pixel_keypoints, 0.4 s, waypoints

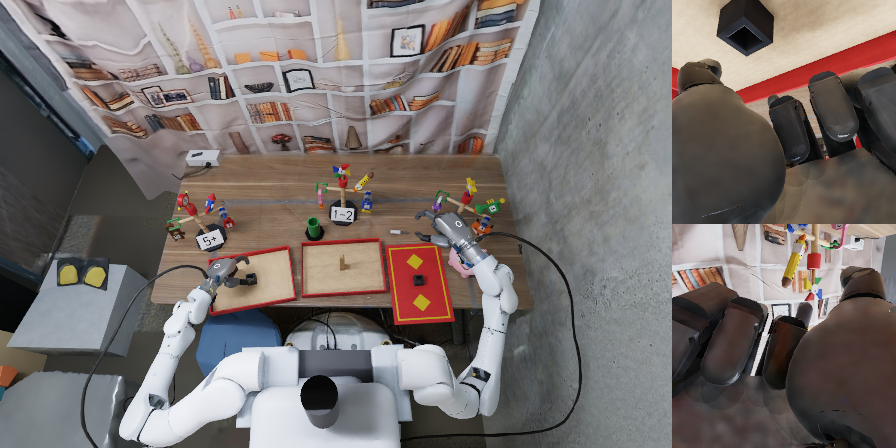R 268 6 1223, -64 -4 77, 1 100 5, 38, tips -40 -141 234, -38 -188 234, -9 -140 134, 11 -142 126, 27 -153 114. L -340 184 1428, 44 30 85, -23 -88 43, 57, tips -46 137 230, -46 204 230, -13 148 138, 9 151 137, 24 157 120. Camera 1416, -2 -47 -88

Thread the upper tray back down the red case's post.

R614505500582492500582514500t500501500i500500500 L381569504402565504407595495t500501500i500499500
